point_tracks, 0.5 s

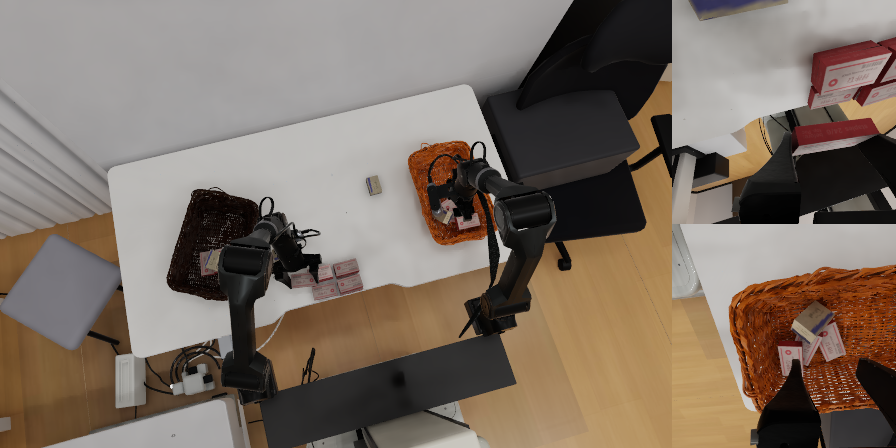R 332 -56 1372, 5 31 95, -15 -94 31, 56. L -89 154 1357, 28 70 66, 96 -22 -17, 69. Camera 1428, 0 -29 -96
0: (464.7, 187.6, 1.258)
1: (459.2, 216.7, 1.361)
2: (452.9, 191.3, 1.384)
10: (288.4, 251.3, 1.278)
11: (318.9, 277.2, 1.349)
12: (288.1, 283.7, 1.364)

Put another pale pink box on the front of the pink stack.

0: (492.1, 192.2, 1.245)
1: (483.9, 220.2, 1.350)
2: (478.2, 194.2, 1.371)
10: (307.5, 258.3, 1.300)
11: (329.9, 285.8, 1.371)
12: (313.6, 292.2, 1.372)
